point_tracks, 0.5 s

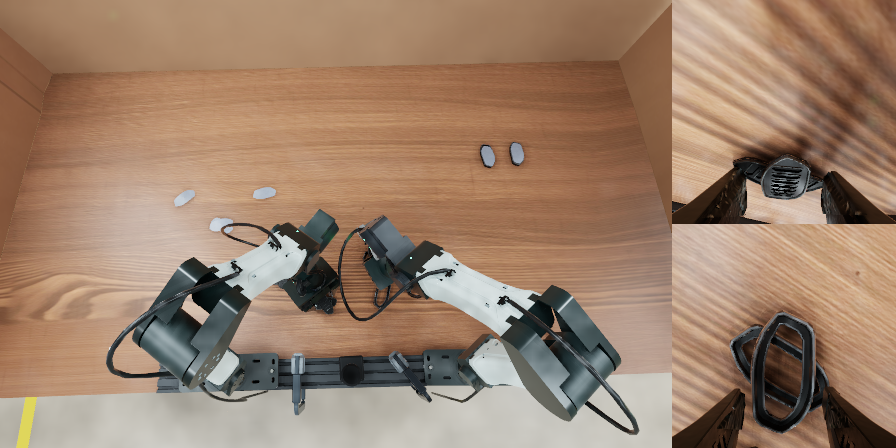R 103 86 897, -14 6 99, 84 -52 14, 45. L -30 165 880, 26 58 77, 78 -60 19, 35. Camera 903, -4 -32 -95
0: (397.3, 264.8, 0.778)
1: (369.7, 270.2, 0.892)
2: (393.9, 254.7, 0.902)
10: (304.6, 272.9, 0.787)
11: (332.0, 291.4, 0.885)
12: (312.1, 307.4, 0.875)

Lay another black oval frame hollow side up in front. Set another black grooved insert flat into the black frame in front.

0: (397.5, 263.3, 0.770)
1: (373.0, 266.0, 0.885)
2: (389.6, 255.1, 0.892)
10: (304.7, 273.0, 0.787)
11: (328.9, 294.0, 0.884)
12: (315.3, 305.0, 0.877)
